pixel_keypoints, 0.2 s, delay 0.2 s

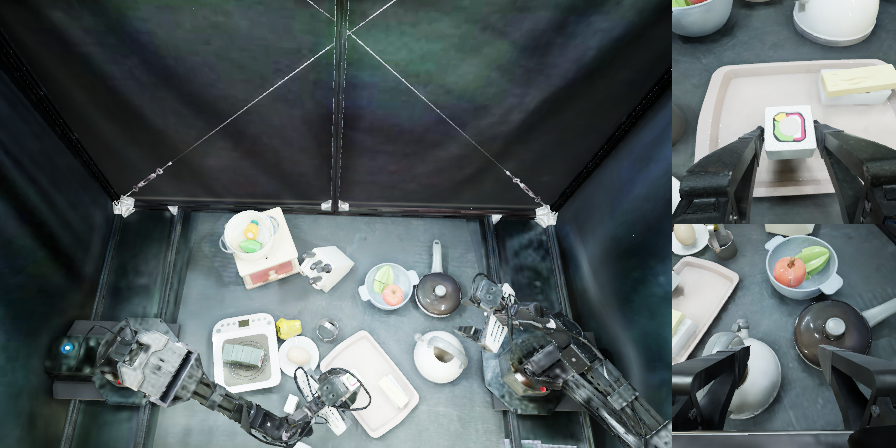R 288 211 1139, -67 6 74, 44 -77 46, 59. L 34 369 1157, 69 -27 67, 61 71 -34, 36. Camera 1247, 2 -44 -90

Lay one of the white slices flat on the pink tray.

R672642500 L479775514517742519512731508
